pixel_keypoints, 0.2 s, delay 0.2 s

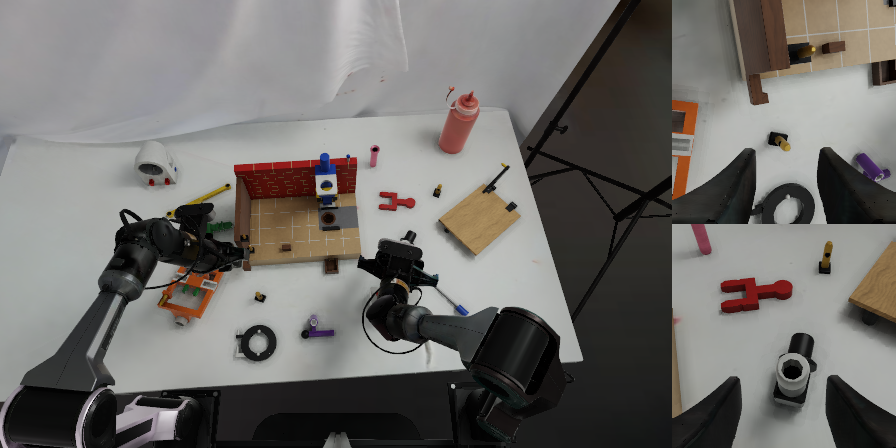R 142 63 903, 23 -46 86, 96 23 -13, 48. L -216 75 821, 31 24 92, 95 -6 -30, 34. Camera 940, -1 -42 -91

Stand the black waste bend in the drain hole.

R559593509551542509578552509 L343573521390583526363579521
